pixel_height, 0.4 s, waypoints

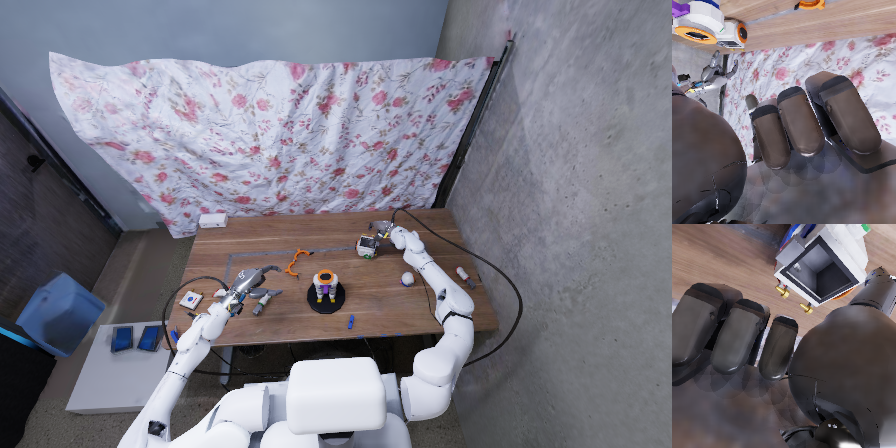R 187 1148 885, -25 97 6, -19 1 -98, 90, tips -57 -105 237, -61 -211 242, -20 -140 138, -1 -142 133, 16 -149 128. L -219 1010 562, 61 75 25, -16 -19 97, 71, tips -95 123 213, -96 209 218, -43 152 124, -25 150 119, -8 162 111. Camera 1284, 1 76 65, 100 -1 0

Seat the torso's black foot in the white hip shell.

R372240113498505501502t500500500i500501500 L278282274500500500502t500500500i500499500m500500500
